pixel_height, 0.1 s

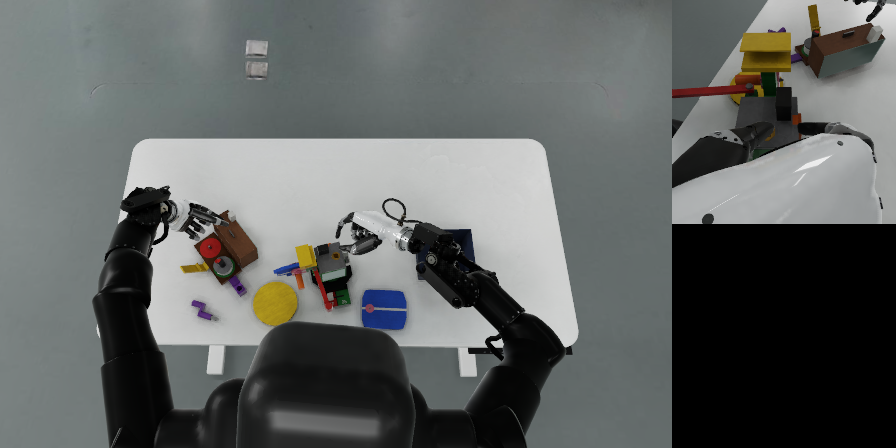R -12 1066 413, -83 51 -23, -26 2 96, 21, tips -19 119 200, -20 166 220, -32 110 174, -53 115 167, -72 125 156. L -295 1094 480, 86 50 6, -45 71 55, 46, tips 30 108 190, 32 188 200, 39 126 149, 60 131 142, 82 135 135. Camera 1221, -2 92 40, 100 2 0

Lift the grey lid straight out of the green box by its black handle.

R336243154499500502506t500500500i500500500m500500500 L223222127500500500504t500501500i500499500
